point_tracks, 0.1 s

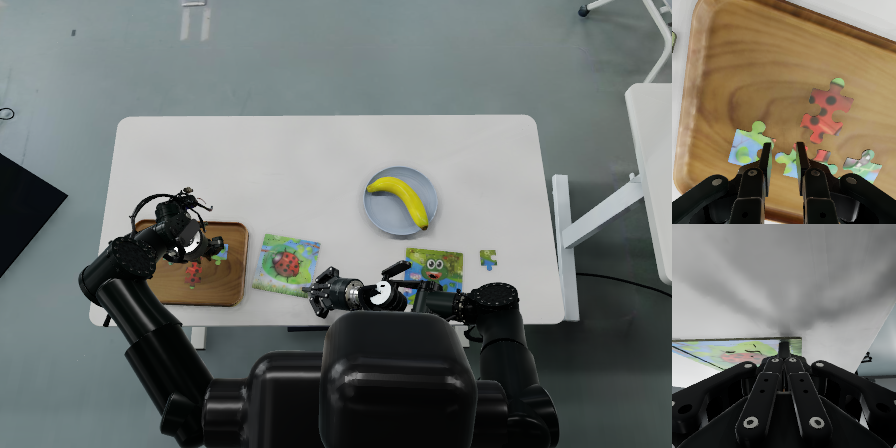R -72 167 1294, -71 3 71, -27 91 -31, 0. L -332 85 1285, 0 32 95, -96 26 -9, 23. Camera 1296, 0 -32 -95
0: (341.5, 293.7, 1.209)
1: (308.7, 286.6, 1.297)
2: (306.4, 294.1, 1.290)
10: (190.7, 244.3, 1.172)
11: (194.9, 260.0, 1.284)
12: (211.8, 255.5, 1.287)

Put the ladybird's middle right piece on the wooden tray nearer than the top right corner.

0: (343.5, 294.4, 1.213)
1: (311.5, 287.7, 1.303)
2: (309.2, 295.2, 1.297)
10: (202.2, 245.1, 1.171)
11: (205.7, 261.6, 1.282)
12: (222.2, 255.7, 1.287)
